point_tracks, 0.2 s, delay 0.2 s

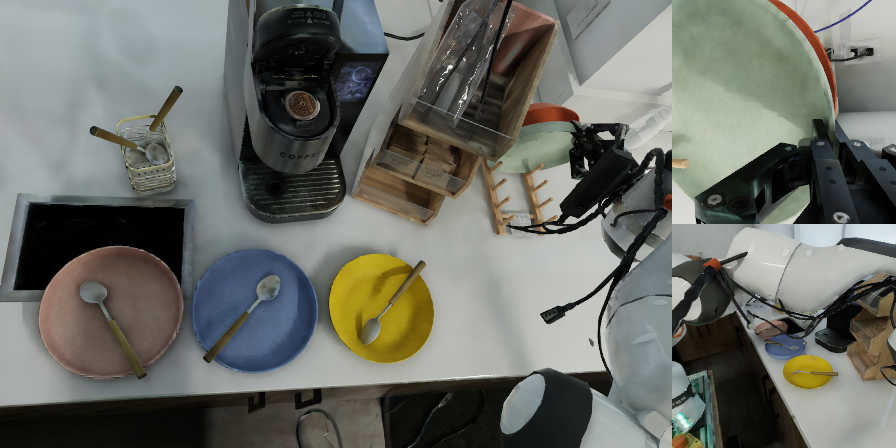R 456 -183 947, -27 -72 64, 35 -69 -63, 7. Camera 864, 25 -38 -89
0: (614.6, 168.8, 0.870)
1: (570.5, 133.9, 0.955)
2: (579.9, 122.2, 0.938)

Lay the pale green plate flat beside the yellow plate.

0: (640.0, 165.2, 0.808)
1: (593.4, 123.4, 0.887)
2: (601.3, 114.4, 0.873)
